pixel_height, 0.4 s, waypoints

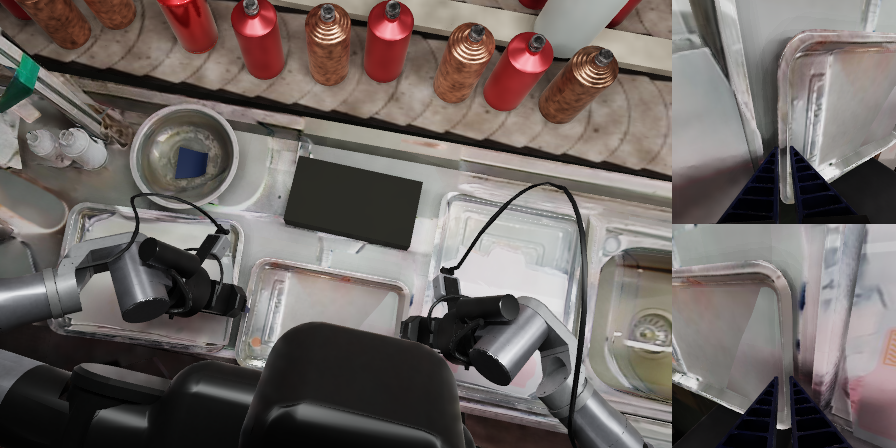R 128 1049 1, -42 90 7, 89 43 -16, 13. L -174 1052 54, 42 90 -8, 89 -43 -15, 14. Camera 1076, 0 98 20, 100 0 0

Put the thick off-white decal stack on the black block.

R410334105495510501553 L212300092496484503551
